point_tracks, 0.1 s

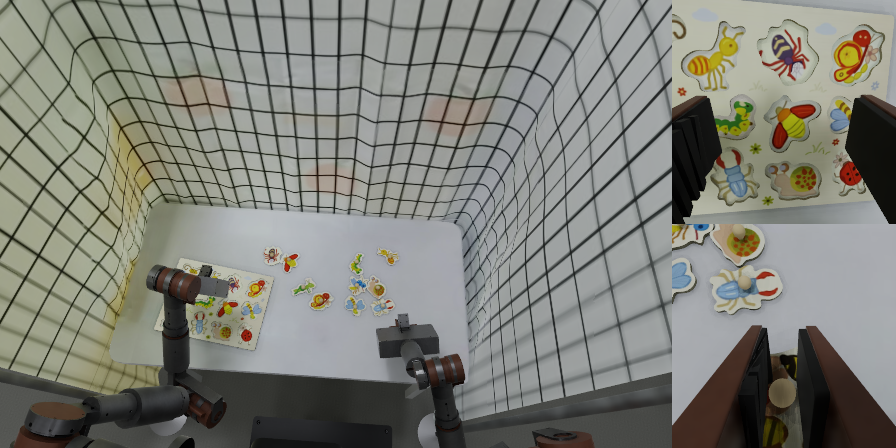R 176 274 1236, 0 -16 99, 100 -9 -1, 12. L -336 175 1244, 15 21 97, 98 11 -18, 56. Camera 1311, 1 -45 -89
0: (407.8, 343.5, 1.117)
1: (395.0, 325.7, 1.236)
2: (406.7, 324.7, 1.235)
10: (192.8, 284.3, 1.128)
11: (225.9, 289.8, 1.237)
12: (199.9, 286.1, 1.251)

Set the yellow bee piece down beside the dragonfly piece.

0: (401.5, 348.5, 1.117)
1: (382.0, 332.4, 1.231)
2: (388.8, 329.9, 1.234)
10: (213.7, 292.9, 1.128)
11: (244.1, 303.2, 1.231)
12: (223.4, 292.0, 1.251)
